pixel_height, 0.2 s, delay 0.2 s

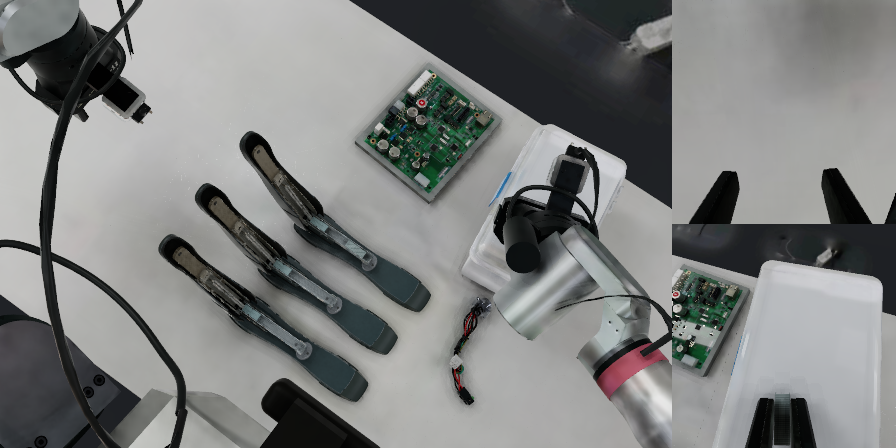R 279 923 263, 19 83 53, 94 -1 -34, 11. L -335 880 433, 0 100 0, -57 0 -82, 59. Camera 1090, 0 96 27, 100 0 0

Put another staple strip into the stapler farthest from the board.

R498230211501470500489 L094092210500500500501
